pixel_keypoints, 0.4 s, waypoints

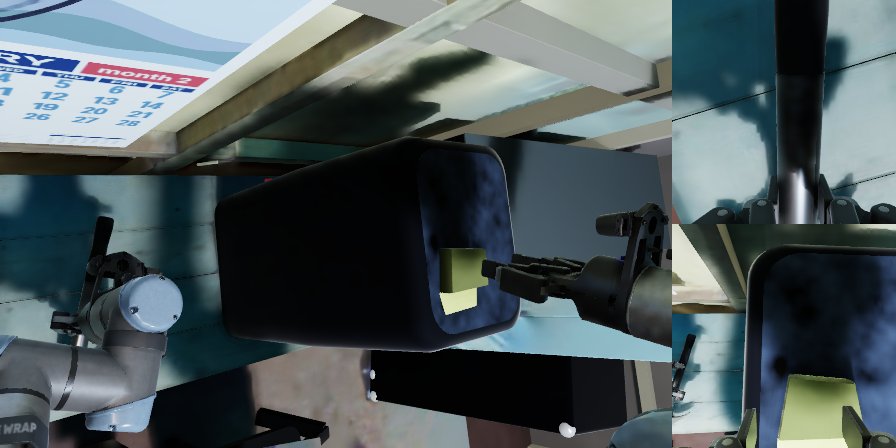R 214 53 678, -61 -15 78, 79 -6 61, 61. L -433 180 905, -64 26 72, 77 21 61, 28. Camera 1044, 64 -12 -76

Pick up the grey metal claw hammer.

R758596500645567498685556502 L292659419281636433269631452
